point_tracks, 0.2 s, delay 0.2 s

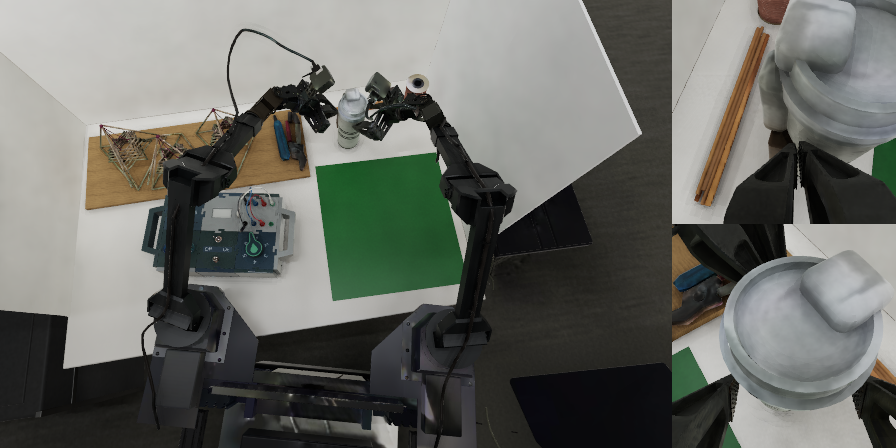R 73 -296 992, -69 -13 71, 44 -86 26, 68. L -7 -315 1008, 70 -8 71, 39 87 -29, 0. Camera 995, 1 -31 -95
0: (397.6, 113.0, 0.906)
1: (355.6, 129.4, 0.980)
2: (369.0, 104.5, 1.003)
10: (300.8, 104.9, 0.922)
11: (335.0, 114.5, 1.005)
12: (332.2, 108.9, 1.011)

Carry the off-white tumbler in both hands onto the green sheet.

0: (395.5, 114.7, 0.912)
1: (354.0, 131.3, 0.986)
2: (367.2, 106.7, 1.010)
10: (300.7, 104.4, 0.920)
11: (335.1, 113.8, 1.003)
12: (332.3, 108.2, 1.009)
